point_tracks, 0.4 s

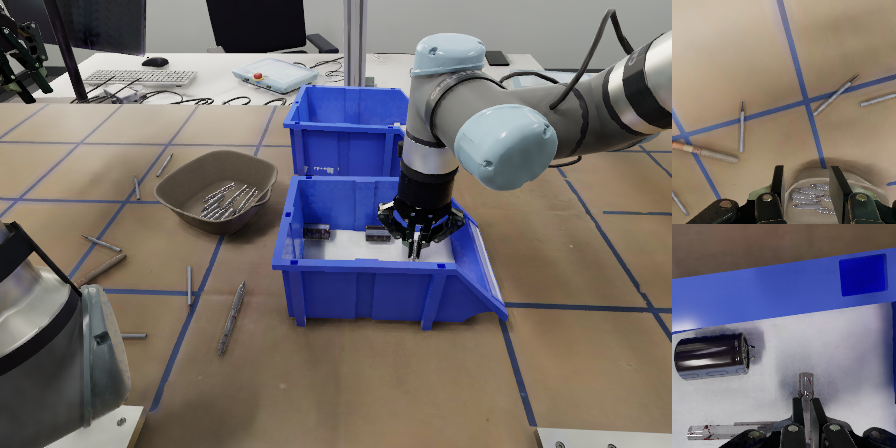R 128 42 627, 2 74 67, 99 10 -13, 9. L -504 -222 641, 24 73 64, 31 -68 67, 34. Camera 508, -2 -74 -67
0: (424.4, 191.0, 0.546)
1: (405.5, 248.6, 0.629)
2: (423.3, 250.4, 0.625)
10: (-24.7, 14.1, 0.565)
11: (48.5, 84.6, 0.659)
12: (21.9, 98.9, 0.623)

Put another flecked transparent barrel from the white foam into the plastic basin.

0: (428.1, 169.7, 0.522)
1: (410.6, 232.7, 0.604)
2: (423.5, 234.0, 0.601)
10: (-24.7, 14.2, 0.565)
11: (48.4, 84.6, 0.659)
12: (22.0, 98.9, 0.623)
